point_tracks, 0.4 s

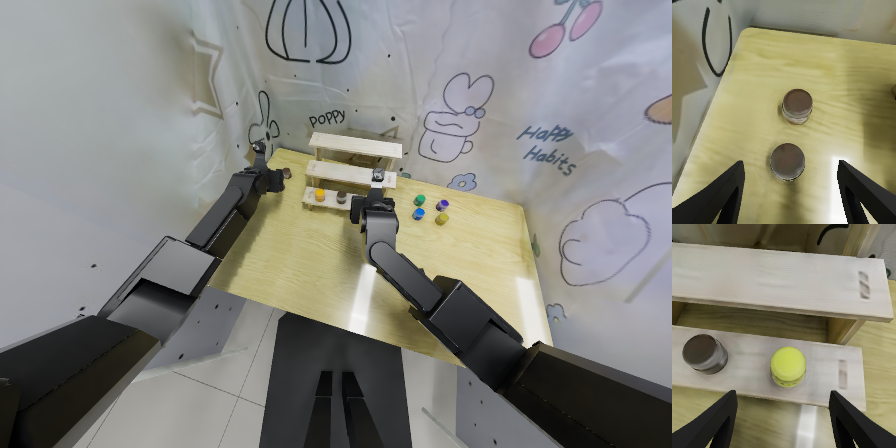R 94 -61 547, 4 -37 93, 100 7 -1, 60. L -213 -162 640, 8 -37 93, 99 11 -4, 59. Base. Camera 573, 1 -48 -88
0: (374.6, 217.1, 0.436)
1: (354.6, 202.2, 0.548)
2: (381.9, 204.1, 0.547)
10: (256.8, 182.2, 0.528)
11: (284.9, 177.6, 0.638)
12: (262.0, 175.3, 0.641)
base: (0.000, 0.000, 0.000)

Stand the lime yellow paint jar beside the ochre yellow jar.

0: (372.7, 215.9, 0.471)
1: (354.2, 202.6, 0.583)
2: (380.2, 204.1, 0.582)
10: (256.8, 182.2, 0.528)
11: (285.0, 177.6, 0.638)
12: (261.9, 175.3, 0.641)
